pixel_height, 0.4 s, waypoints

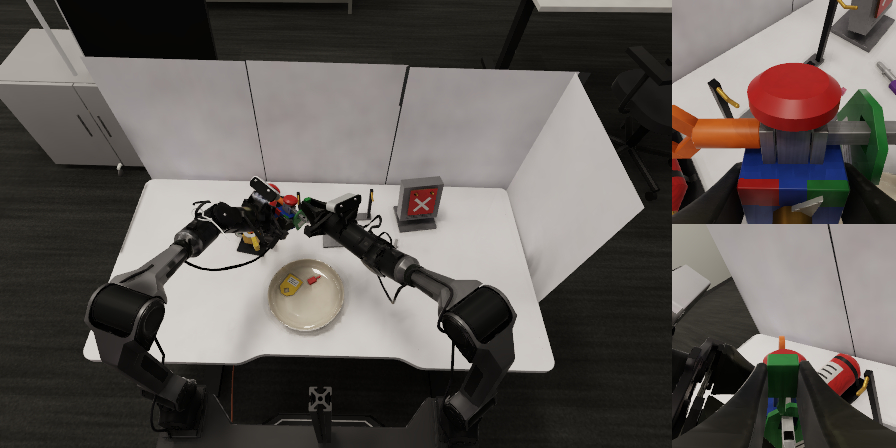R -55 742 548, -71 11 69, 68 36 64, 15. L -122 817 562, 54 68 50, 71 -5 -70, 48. Camera 1028, 1 83 55, 100 -1 0

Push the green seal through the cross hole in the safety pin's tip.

R309208273498500498494 L284218211500500500489
